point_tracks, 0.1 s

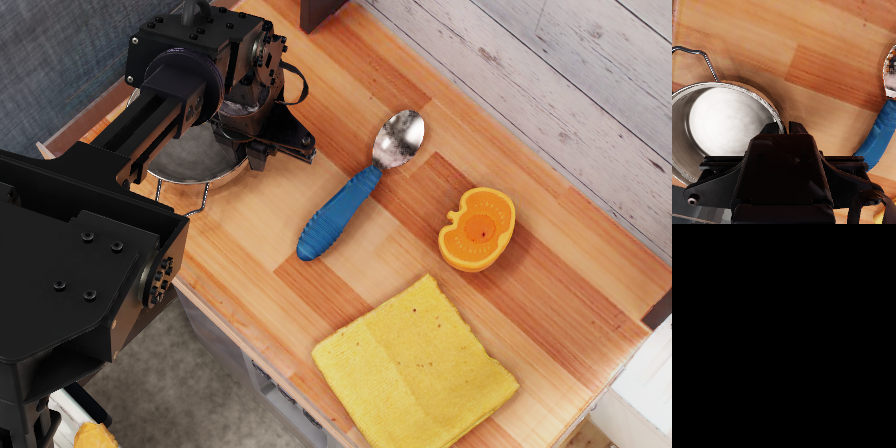R -62 -55 811, 1 32 95, 91 39 -14, 8. Camera 771, 0 -34 -94
0: (234.5, 72.9, 0.697)
1: (232.9, 140.2, 0.813)
2: (268.2, 155.0, 0.809)

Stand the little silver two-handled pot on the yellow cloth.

0: (234.7, 64.9, 0.688)
1: (238.1, 136.8, 0.803)
2: (263.3, 147.3, 0.800)
